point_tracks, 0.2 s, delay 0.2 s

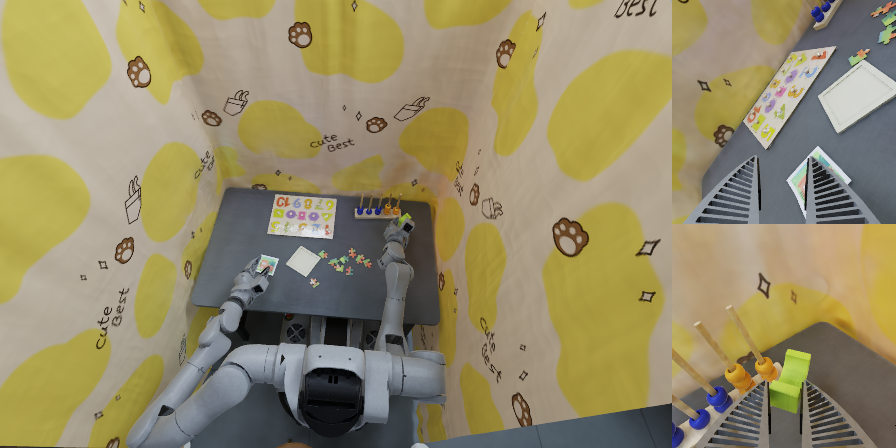R 284 -7 1542, 26 -38 89, 82 57 1, 32. L -294 160 1410, 20 -48 86, 51 80 33, 47. Camera 1384, 2 -54 -84
0: (397.9, 233.6, 1.436)
1: (395.8, 219.1, 1.542)
2: (405.5, 225.8, 1.543)
10: (250.6, 282.4, 1.308)
11: (267.6, 270.1, 1.421)
12: (257.9, 257.4, 1.399)

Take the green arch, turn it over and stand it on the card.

0: (385.4, 239.9, 1.414)
1: (377.8, 222.9, 1.513)
2: (386.1, 228.2, 1.526)
10: (255.7, 277.3, 1.308)
11: (273.8, 260.0, 1.409)
12: (258.5, 252.3, 1.398)
